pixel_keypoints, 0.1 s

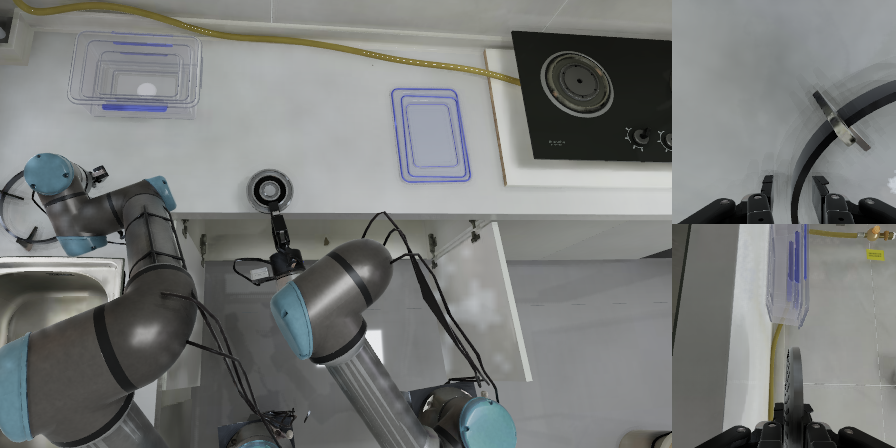R -150 -37 1150, -26 -93 27, 12 -31 -94, 15. L -605 -89 1139, -30 0 95, -84 47 -27, 35. Camera 1151, 13 -30 -94

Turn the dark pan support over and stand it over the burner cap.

R457541485446473480445468492 L239438500246447504254442496
